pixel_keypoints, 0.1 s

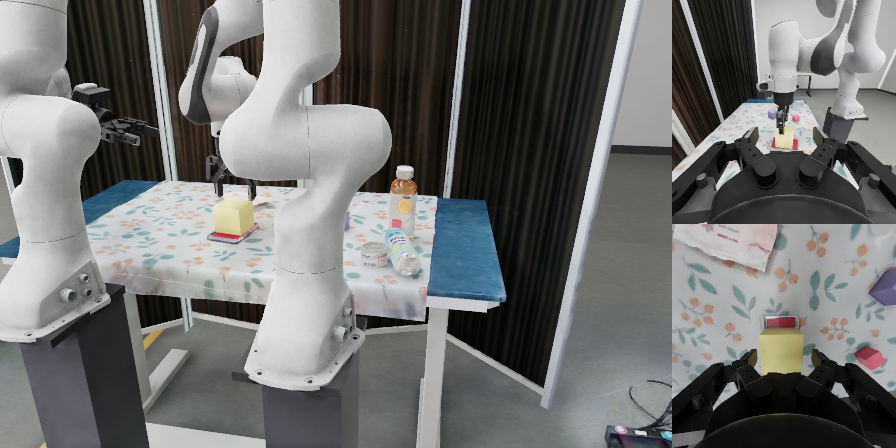R -252 -70 1315, 1 93 37, 94 12 -33, 85. L -467 -216 1297, 96 28 -9, -19 36 -91, 85. Camera 519, 0 -93 -37

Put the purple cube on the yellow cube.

R411376496399444496430450496 L269351500301377500323364500
